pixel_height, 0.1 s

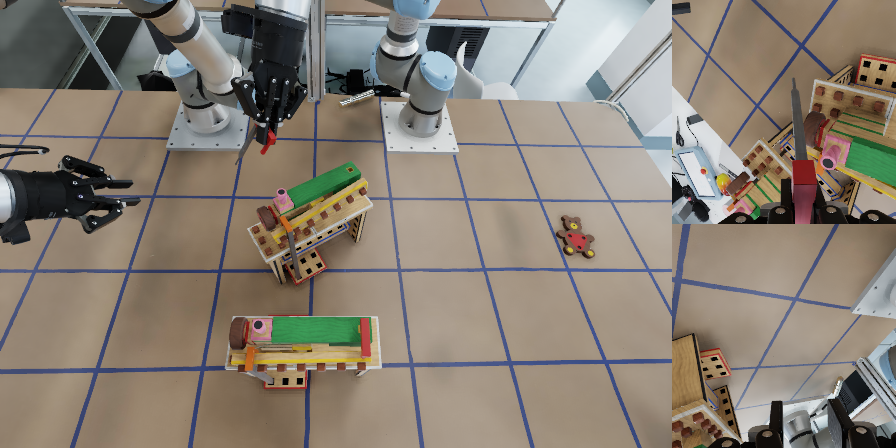R -375 507 350, 46 70 55, -45 -35 82, 34. L -100 386 388, -19 85 -49, 68 48 56, 13. Camera 809, 4 87 50, 100 -4 0

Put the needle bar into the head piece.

R128193301 L279129437501501491487
